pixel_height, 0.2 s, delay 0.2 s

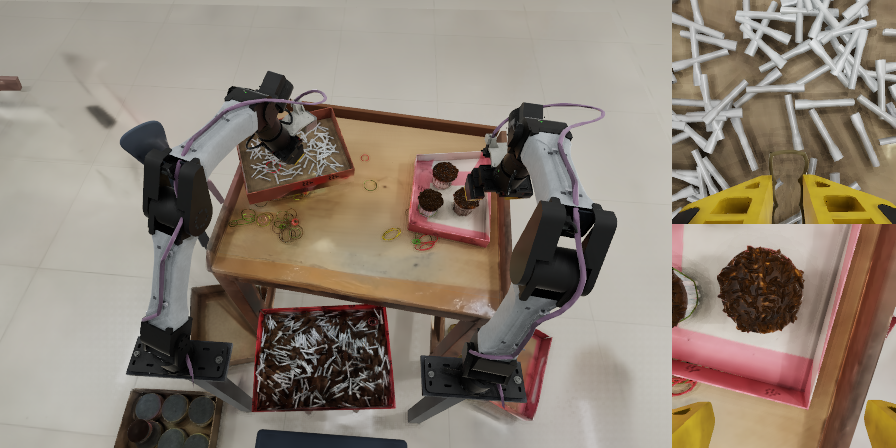R 351 739 528, 0 98 19, 100 0 2, 72. L -111 761 670, 26 92 28, 73 0 -69, 14. Camera 881, 0 85 52, 100 0 0

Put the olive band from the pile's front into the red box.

R491195141500500500501 L292155120500500500493
